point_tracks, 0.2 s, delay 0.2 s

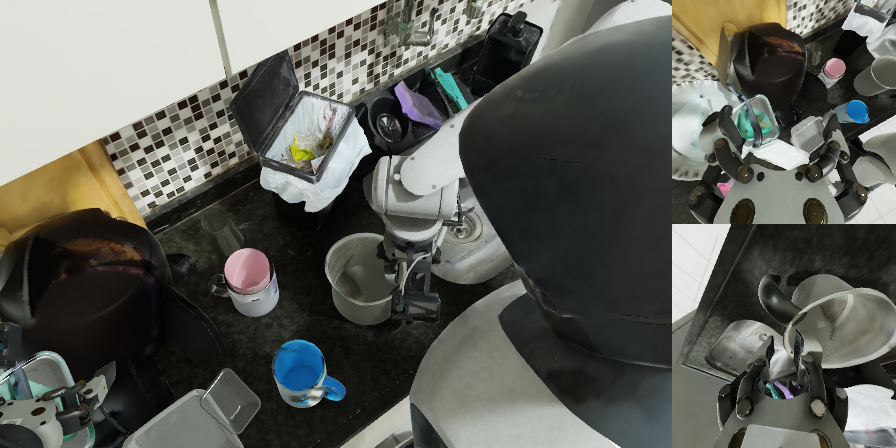R 116 77 920, 6 52 85, -99 -7 12, 27. L -313 167 623, -13 -36 92, 99 -10 10, 114. Camera 1107, 0 -51 -86
0: (410.4, 234.6, 0.817)
1: (421.2, 272.3, 0.917)
2: (392.6, 270.1, 0.922)
10: (10.4, 453.4, 0.512)
11: (116.5, 366.3, 0.630)
12: (-9.1, 381.6, 0.617)

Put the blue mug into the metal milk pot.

0: (448.9, 184.1, 0.837)
1: (440.1, 241.7, 0.921)
2: (414.4, 228.9, 0.931)
10: (98.6, 417.1, 0.570)
11: (187.9, 379.8, 0.683)
12: (119.2, 354.2, 0.691)
